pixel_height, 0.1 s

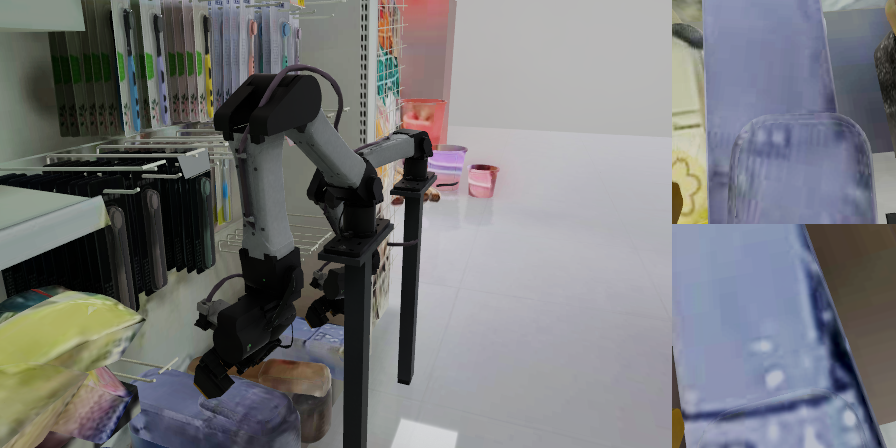R -37 698 1233, -56 76 33, 60 9 80, 94. L -187 516 733, -54 78 31, 46 -3 89, 93. Camera 848, 0 33 94, 100 0 0

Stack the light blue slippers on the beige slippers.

R322317151499500500501 L227369332500500500501
